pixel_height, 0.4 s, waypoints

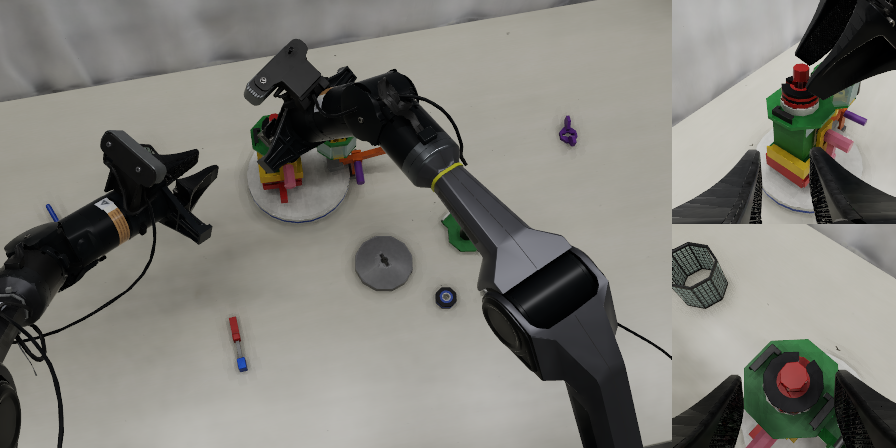R -69 809 515, -52 77 38, 59 0 80, 48. L -168 807 449, 61 37 70, 76 0 -66, 26. Camera 986, 0 91 42, 100 0 0

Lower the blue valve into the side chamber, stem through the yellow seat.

R337132187497478508501 L119158149476432506501
